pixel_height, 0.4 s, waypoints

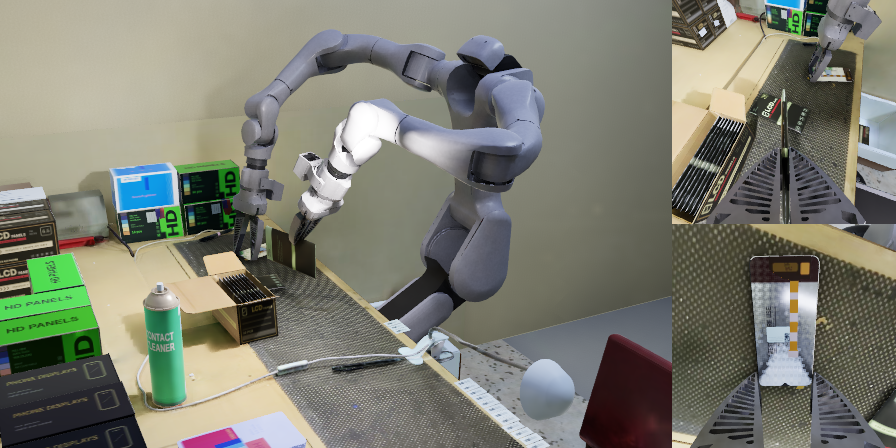R -253 807 1987, -15 98 -14, 68 0 -73, 69. L -93 647 1676, -41 82 41, 71 0 71, 8. Camera 829, 0 34 94, 100 0 0

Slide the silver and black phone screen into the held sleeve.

R239243055483519490494 L296238182500500500494
